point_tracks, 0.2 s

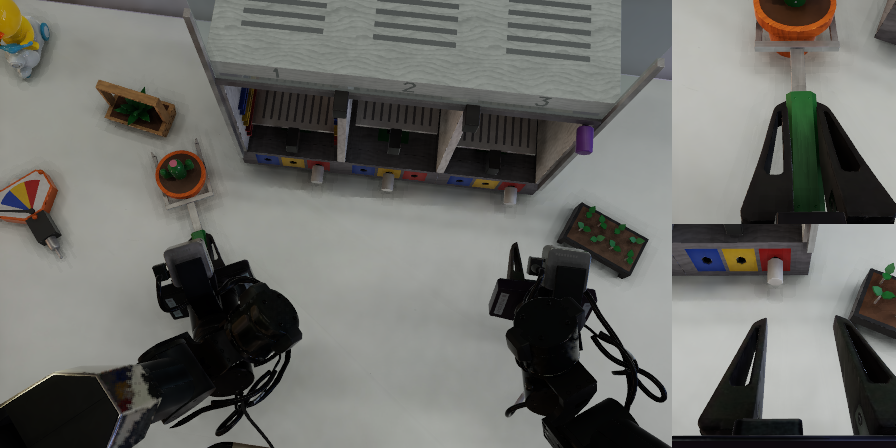R 237 37 790, 11 -71 70, 99 12 -3, 41. L -169 27 829, -27 -71 65, 95 -31 7, 18. Camera 855, 0 -26 -97
0: (546.2, 338.4, 0.706)
1: (508.7, 252.1, 0.791)
2: (560.4, 258.2, 0.789)
10: (216.5, 323.2, 0.751)
11: (216.0, 241.2, 0.831)
12: (187.0, 250.5, 0.828)

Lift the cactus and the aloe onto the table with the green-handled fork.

0: (546.1, 338.3, 0.706)
1: (508.6, 252.1, 0.791)
2: (560.3, 258.2, 0.789)
10: (217.4, 326.3, 0.769)
11: (209.4, 248.7, 0.848)
12: (194.3, 253.5, 0.847)
